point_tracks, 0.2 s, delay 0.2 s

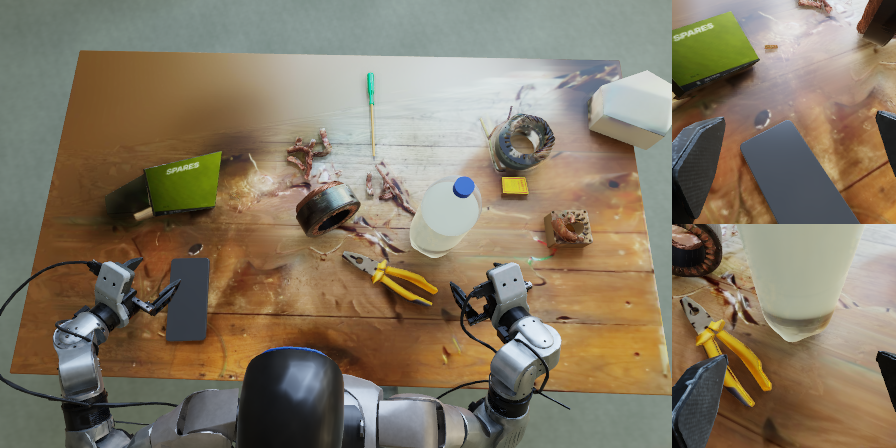R 246 93 855, -32 -53 78, 93 -35 15, 82. L -323 89 875, 47 -55 69, 86 45 -24, 82. Camera 1017, -1 -29 -96
0: (517.4, 323.6, 0.761)
1: (449.6, 287.1, 0.848)
2: (500.9, 266.1, 0.863)
10: (103.2, 318.4, 0.792)
11: (179.0, 286.6, 0.863)
12: (134.9, 260.0, 0.887)

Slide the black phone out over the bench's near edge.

10: (118.0, 284.9, 0.837)
11: (188.8, 275.9, 0.926)
12: (153.0, 240.2, 0.943)
